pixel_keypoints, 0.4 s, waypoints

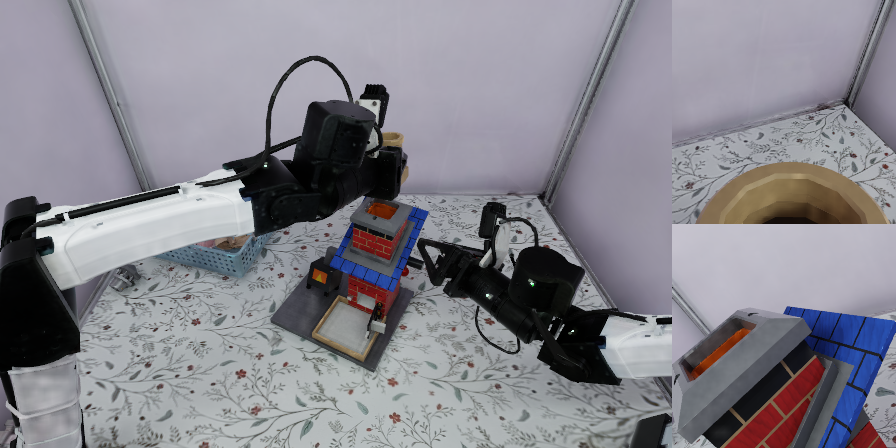R 165 40 646, -52 -50 69, 75 12 65, 61. L 81 -100 609, 53 -33 78, 85 21 -49, 45. Camera 678, -1 -77 -64

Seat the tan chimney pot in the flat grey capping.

R658603500584533497614539502 L516462565563432568535423549
